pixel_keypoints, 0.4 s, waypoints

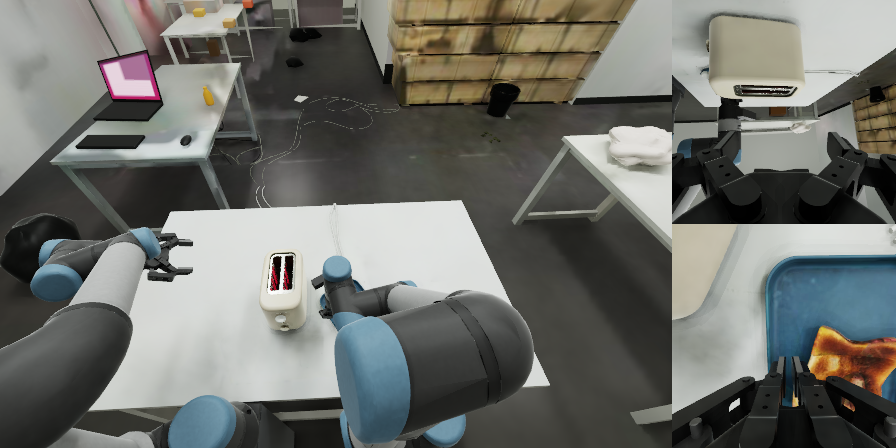R 5 302 954, 1 65 76, 84 -42 35, 8. L -417 93 812, 86 7 51, -28 -77 58, 85. Camera 973, -1 -66 -75

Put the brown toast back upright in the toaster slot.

R504614523500642518509633522 L305548501356524503355574497
